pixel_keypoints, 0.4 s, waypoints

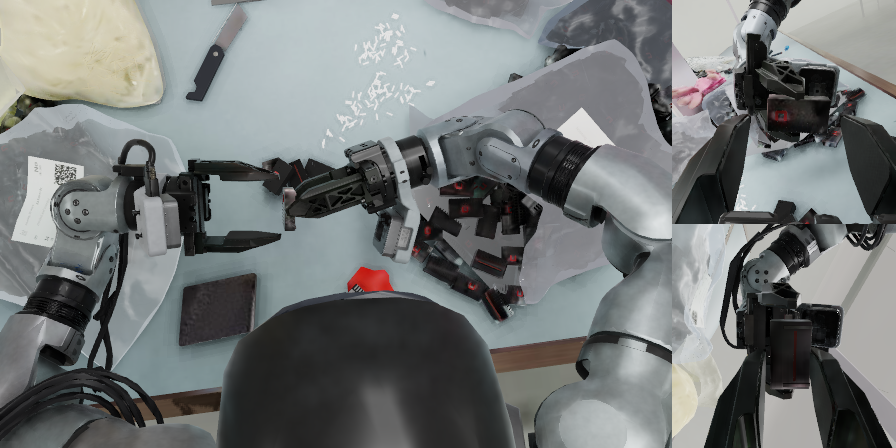R -39 -20 562, -94 34 -7, 16 25 -95, 22. L -64 -15 560, 100 2 -3, -1 97 24, 52. Camera 698, 0 -16 -99

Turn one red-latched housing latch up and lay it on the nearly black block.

R575408500458464489460475511 L321474501446529502446426504
